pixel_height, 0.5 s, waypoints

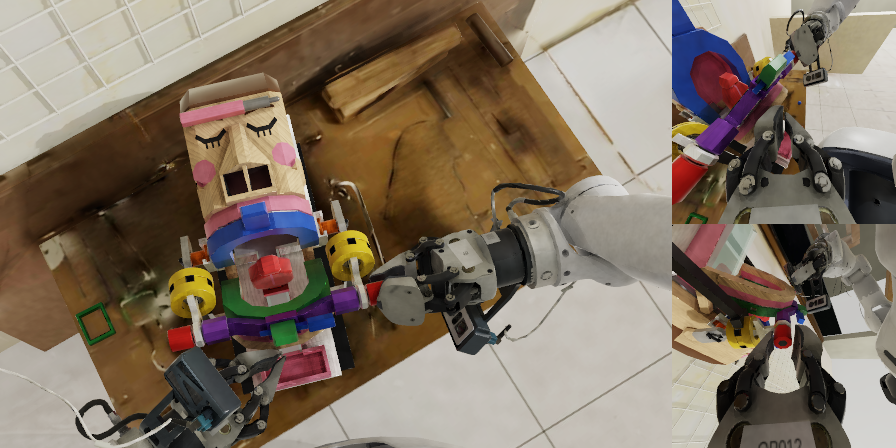R 44 886 167, -97 -1 -26, 23 -54 -81, 24. L -57 908 100, 75 17 64, 65 2 -76, 0. Camera 1114, 0 97 26, 100 0 0

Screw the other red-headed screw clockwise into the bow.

R384290225542500509512
